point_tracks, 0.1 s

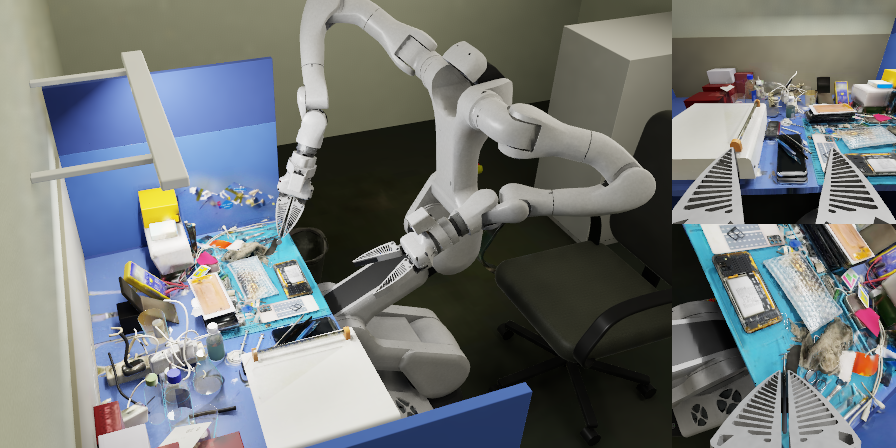R -156 23 2056, -29 92 25, -96 -29 -6, 5. L 76 130 1699, -86 50 -4, -34 -52 78, 119. Camera 1228, 0 -83 -56
0: (293.8, 193.3, 2.026)
1: (286.7, 233.0, 2.056)
2: (278.3, 230.5, 2.055)
10: (410.2, 252.9, 1.703)
11: (357.0, 261.7, 1.753)
12: (378.4, 295.1, 1.644)

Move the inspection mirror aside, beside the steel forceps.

0: (294.5, 198.3, 2.036)
1: (286.7, 237.4, 2.066)
2: (280.2, 235.5, 2.065)
